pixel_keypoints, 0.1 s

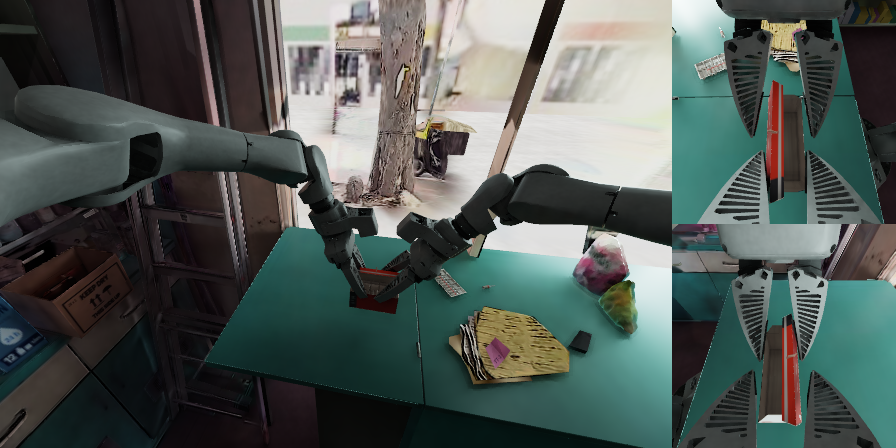R 116 156 686, -59 61 54, 20 -53 82, 71. L 70 155 693, 40 81 43, -19 53 -83, 51. Base. Camera 644, 0 -84 -54

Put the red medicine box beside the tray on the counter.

R581555500544611505546575495 L509536500526604505528577496
